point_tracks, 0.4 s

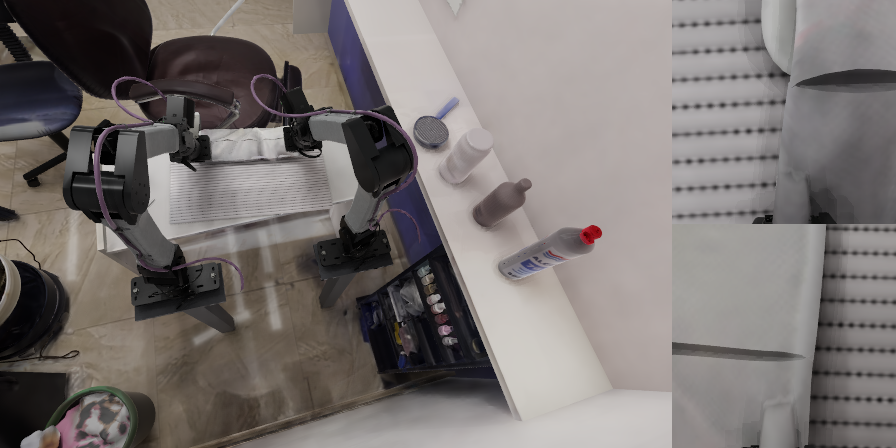R -108 -241 993, -21 -8 97, 97 -13 20, 9. L -396 -201 950, -17 -6 98, 98 -9 16, 9. Camera 881, 13 -39 -91
0: (304.5, 135.8, 0.876)
1: (294.9, 143.5, 0.990)
2: (304.4, 142.7, 0.996)
10: (185.8, 146.4, 0.832)
11: (202.7, 153.4, 0.953)
12: (192.2, 154.0, 0.948)

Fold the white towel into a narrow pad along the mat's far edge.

0: (303.5, 139.9, 0.892)
1: (296.3, 147.0, 1.008)
2: (302.9, 146.5, 1.011)
10: (186.9, 147.8, 0.838)
11: (200.9, 154.3, 0.957)
12: (193.5, 154.8, 0.954)
